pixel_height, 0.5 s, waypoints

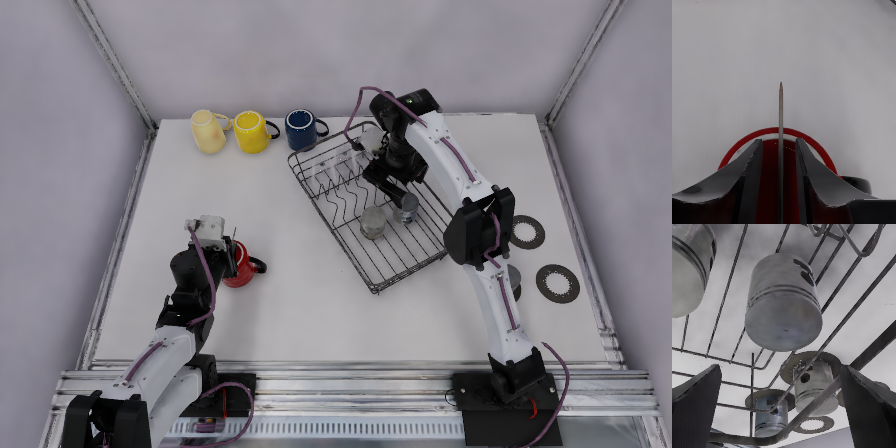R 135 819 565, -3 100 7, 60 -3 80, 76. L -264 849 451, 11 29 95, 99 0 -11, 19. Camera 954, -3 86 51, 100 3 0

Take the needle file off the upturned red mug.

R407191134500500500501 L230245098504500500499
